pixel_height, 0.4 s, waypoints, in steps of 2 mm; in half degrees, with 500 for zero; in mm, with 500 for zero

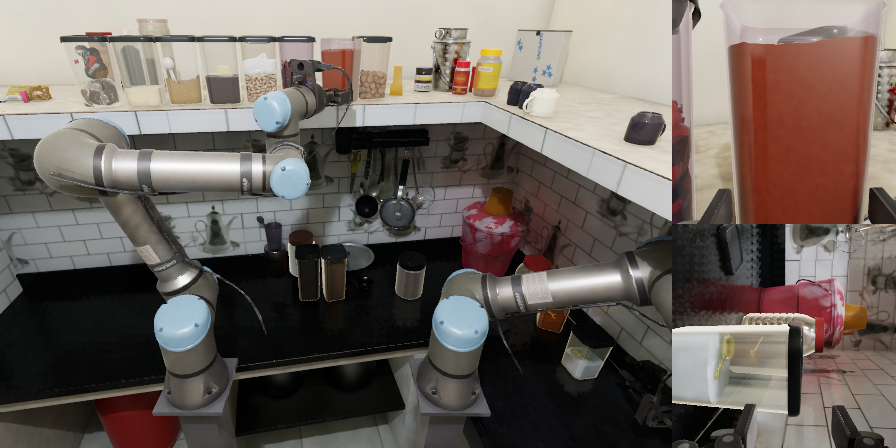R 864 893 788, -12 8 99, -1 -100 8, 53. L -3 160 1068, 44 -3 90, 90 0 -44, 88. Camera 1058, 0 47 88, 100 0 0

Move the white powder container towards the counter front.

R606346081500499500499 L335090449
